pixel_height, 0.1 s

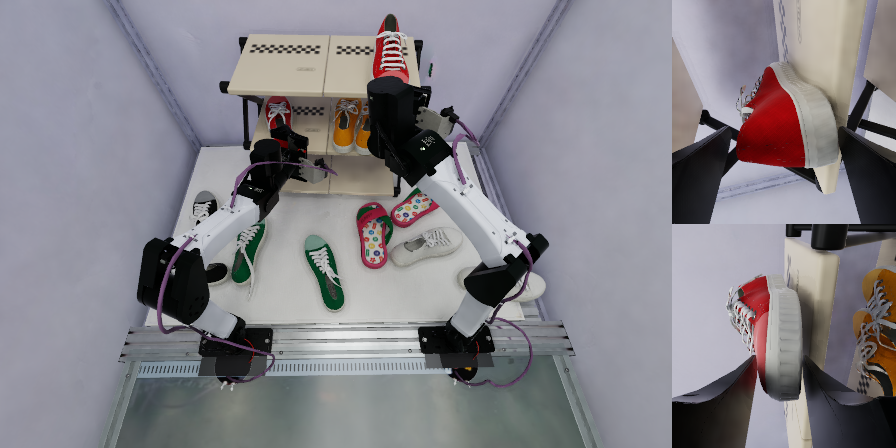R 120 384 561, 39 10 91, 0 99 -10, 38. L -145 570 601, 30 22 93, -10 98 -19, 87. Camera 849, -1 86 50, 100 1 0

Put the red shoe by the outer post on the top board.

R395089461502501499462 L287141283497500488501
